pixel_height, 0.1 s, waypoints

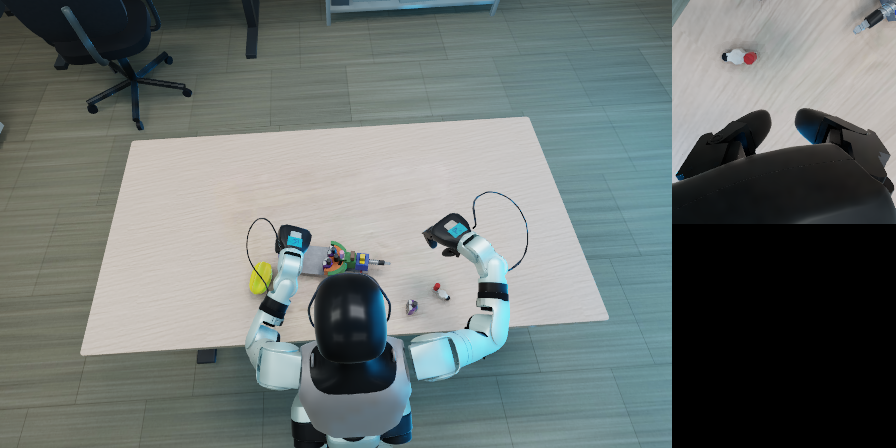R 254 932 424, 0 100 -1, -75 0 66, 20, tips -11 68 125, -10 95 123, -47 42 56. L -136 984 444, -19 98 10, 36 -3 93, 11, tips 9 71 124, 9 90 127, 46 40 54. Camera 1105, -2 88 47, 100 2 0

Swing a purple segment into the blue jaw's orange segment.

R439249174500500500506t500502500i500499500m500500500 L295252112499499500489i500500500
